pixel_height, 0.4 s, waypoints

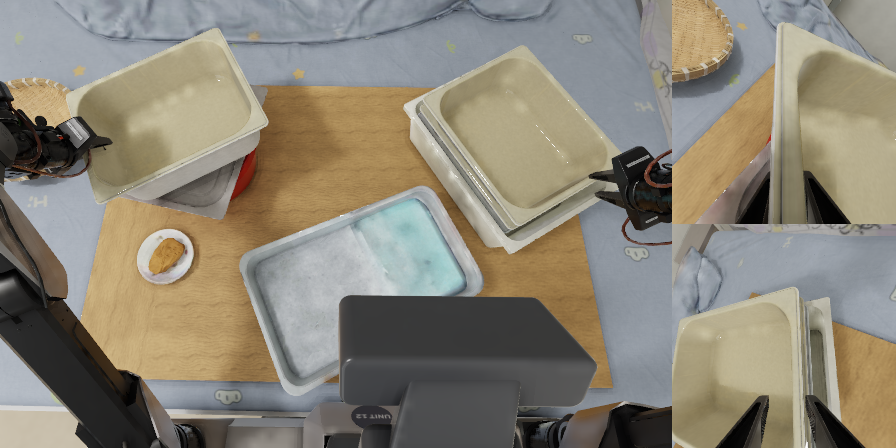R 444 518 222, -1 88 47, 45 42 -79, 28. L -441 560 321, 15 82 55, 79 -43 44, 16. Camera 763, 0 96 29, 100 0 0

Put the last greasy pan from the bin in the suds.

R600185245500500500499 L084127255511501493484
